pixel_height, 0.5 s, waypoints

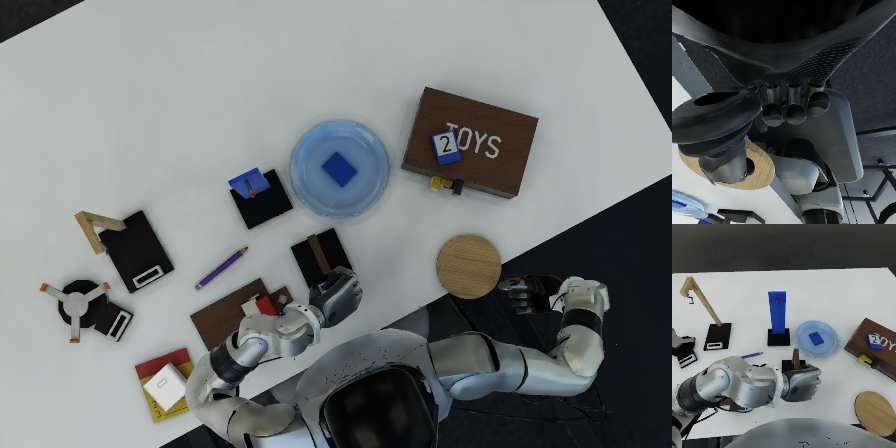R 299 1335 -24, -99 1 10, -1 -100 1, 36, tips -7 -66 138, -8 -116 135, 5 -76 88, 19 -80 86, 30 -85 75. L -5 1237 -16, -21 86 46, 97 13 18, 52, tips -6 65 137, -7 132 135, 7 79 84, 22 81 85, 36 82 77. Camera 1339, 0 100 7, 100 0 0

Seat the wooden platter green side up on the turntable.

R484286002501500500488t501498499i501503499m500500500 L332283102500498500503t500501500i500500500
